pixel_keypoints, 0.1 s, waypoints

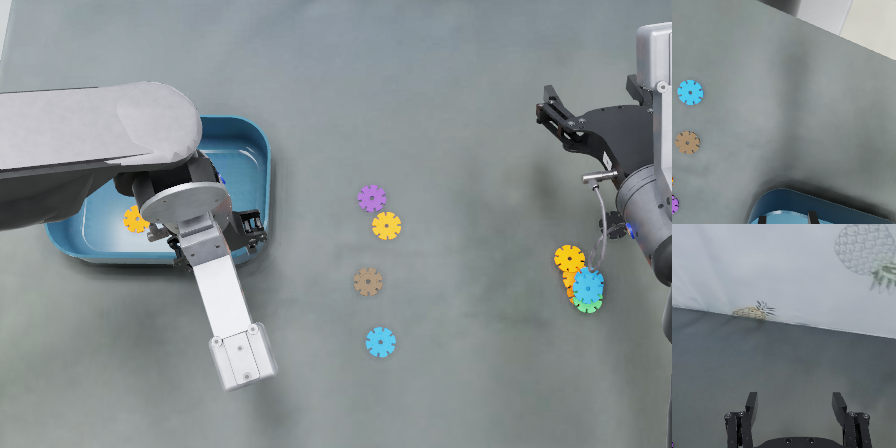R 238 -120 741, -9 -64 76, 99 -12 2, 70. L -108 29 797, 4 27 96, -94 33 -6, 40. Camera 864, -3 -27 -96

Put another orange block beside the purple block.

L272423531279495527339467526
